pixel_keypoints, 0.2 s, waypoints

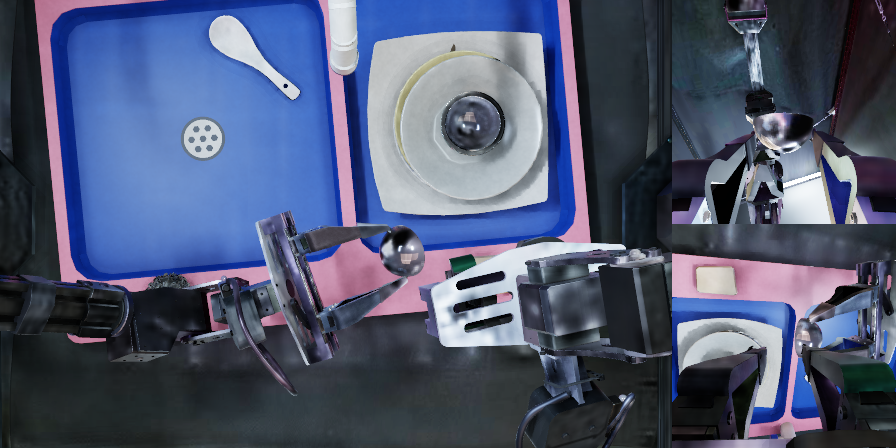R 115 46 570, -21 3 98, -96 18 -22, 26. L 50 32 651, 92 -29 -27, -32 -95 -4, 43. Camera 859, 1 1 -100

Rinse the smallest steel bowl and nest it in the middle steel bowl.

R709594500662572501608589499 L431556498526458480547542479
